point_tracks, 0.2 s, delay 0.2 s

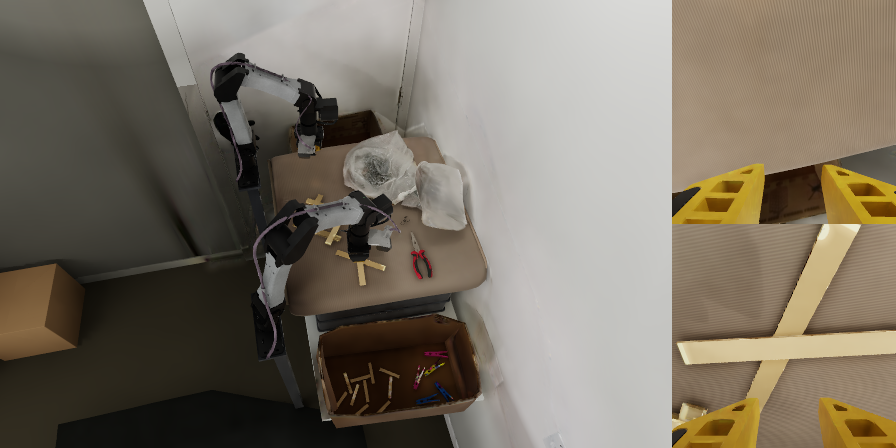R 67 88 1375, -1 55 83, 5 83 -55, 31. L -95 -275 1598, -1 55 84, -100 -6 2, 31. Camera 1262, 0 -54 -84
0: (359.5, 231.4, 1.275)
1: (356.8, 245.1, 1.389)
2: (358.1, 259.2, 1.361)
10: (308.7, 123.7, 1.498)
11: (302.8, 147.7, 1.599)
12: (317.0, 148.5, 1.597)

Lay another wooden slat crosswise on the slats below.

0: (360.8, 235.8, 1.273)
1: (355.0, 249.8, 1.386)
2: (362.5, 263.0, 1.360)
10: (308.7, 123.7, 1.498)
11: (302.8, 147.7, 1.599)
12: (317.1, 148.5, 1.598)
